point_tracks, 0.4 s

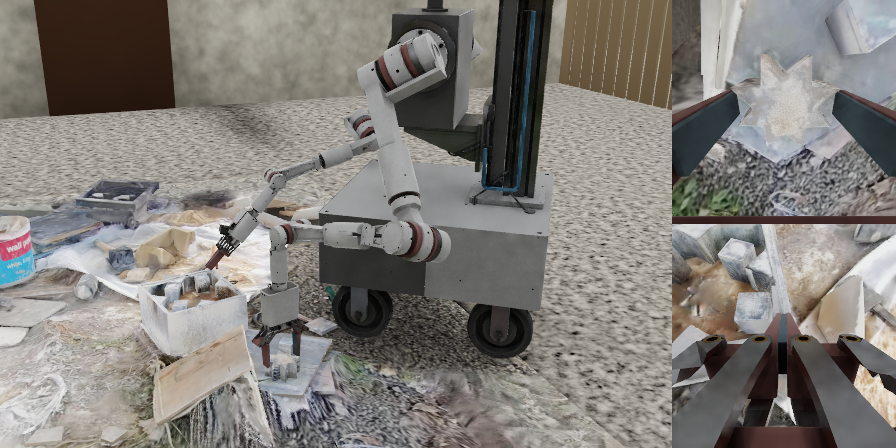R -370 119 2135, -63 77 0, -38 -31 87, 0. L -130 325 1716, 0 94 34, 79 -21 58, 77. Base. Camera 995, 0 -94 -34
0: (236.9, 232.8, 2.135)
1: (212.1, 265.4, 2.127)
2: (210.5, 262.9, 2.144)
10: (280.3, 315.1, 1.676)
11: (298.4, 353.9, 1.744)
12: (264.5, 366.8, 1.688)
base: (0.000, 0.000, 0.000)

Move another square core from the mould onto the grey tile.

0: (236.8, 233.1, 2.134)
1: (212.5, 265.9, 2.127)
2: (211.0, 263.4, 2.145)
10: (264.1, 283.9, 1.673)
11: (285.6, 322.7, 1.736)
12: (258.9, 335.4, 1.694)
